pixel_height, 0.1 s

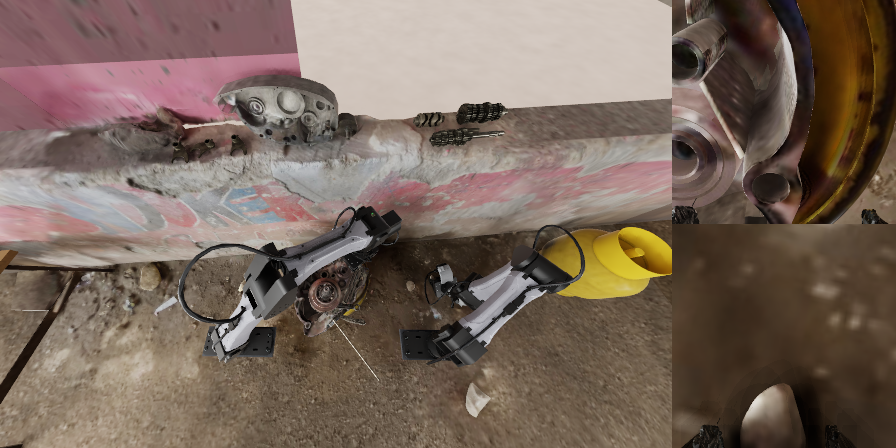R 454 965 176, -14 86 49, 97 1 26, 35. L 63 661 185, -7 100 -6, 79 9 61, 53. Camera 979, 0 90 44, 100 0 0

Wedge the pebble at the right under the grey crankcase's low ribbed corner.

R434281010498501500493 L355260319500500500499
